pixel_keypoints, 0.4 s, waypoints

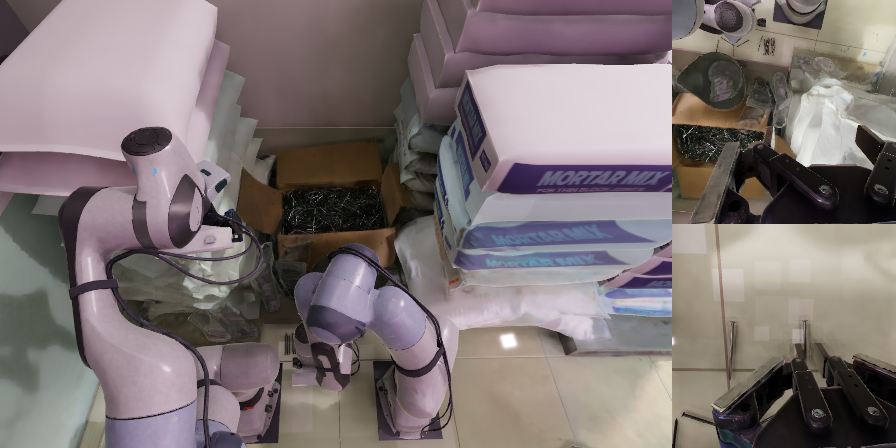R -85 524 1275, -1 63 78, -100 5 -5, 18. L -281 41 802, -3 47 88, -98 15 -12, 88. Camera 1379, 2 -54 -84

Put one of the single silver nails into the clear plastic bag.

R475699506484714506471715505 L362488500
